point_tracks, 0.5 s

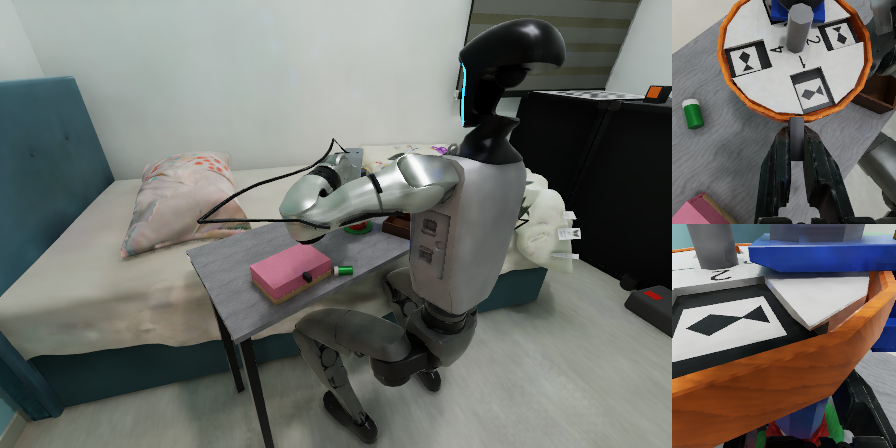R 61 -70 901, -98 -4 19, 19 -50 84, 40. L 47 -65 769, 14 19 97, 98 8 -16, 10. Camera 563, 0 -87 -49
0: (395.4, 202.5, 0.878)
1: (354.5, 205.8, 0.876)
2: (357.0, 197.3, 0.926)
10: (349.4, 184.5, 0.653)
11: (359.5, 199.6, 0.767)
12: (348.2, 198.9, 0.772)

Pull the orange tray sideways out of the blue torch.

0: (395.4, 202.4, 0.878)
1: (355.3, 202.6, 0.892)
2: (356.2, 199.8, 0.909)
10: (348.4, 187.6, 0.637)
11: (356.6, 202.4, 0.752)
12: (348.8, 201.9, 0.756)
